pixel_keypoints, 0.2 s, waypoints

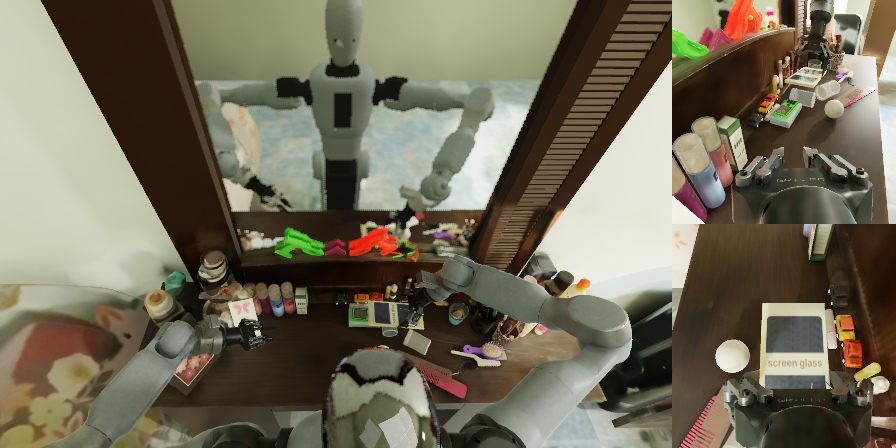R 204 306 1215, -50 56 66, 1 -76 65, 88. L -179 327 1103, 79 7 61, 40 70 -60, 25. Camera 1228, 1 -65 -76

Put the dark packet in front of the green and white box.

R564622489543659500540631478 L405666500444671498440648503
